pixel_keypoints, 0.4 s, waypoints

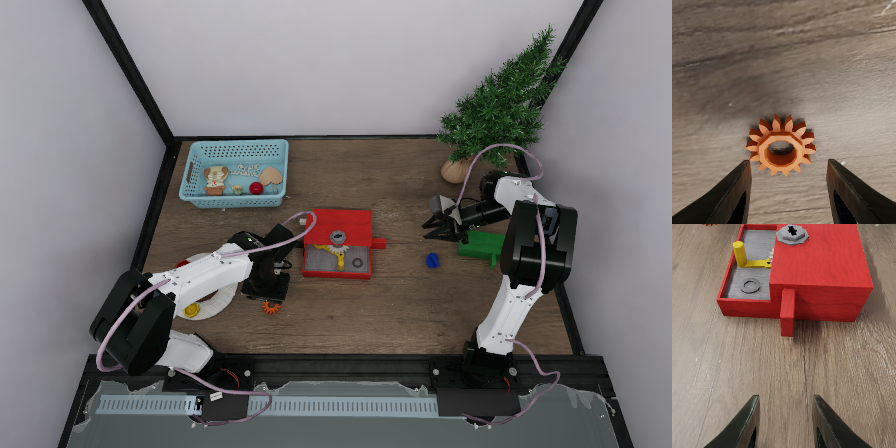R 234 18 973, -82 31 49, 0 -85 53, 28. L -161 181 953, 3 51 86, 98 13 -11, 40. Camera 952, -2 -52 -85

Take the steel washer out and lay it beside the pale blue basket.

R637489500592525498590497502 L441551427470576437443573445
